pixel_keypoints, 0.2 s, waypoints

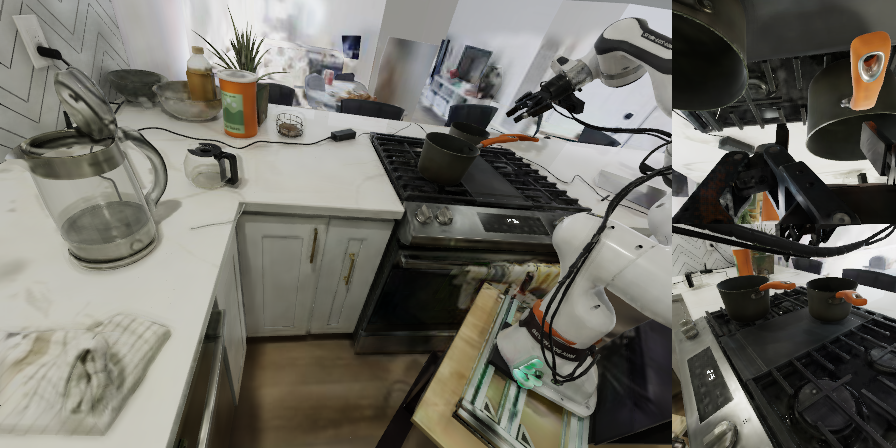R 640 -388 973, -74 50 45, -4 64 -77, 58. Camera 467, 15 -77 -62

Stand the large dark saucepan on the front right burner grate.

R707303474668339461680349469
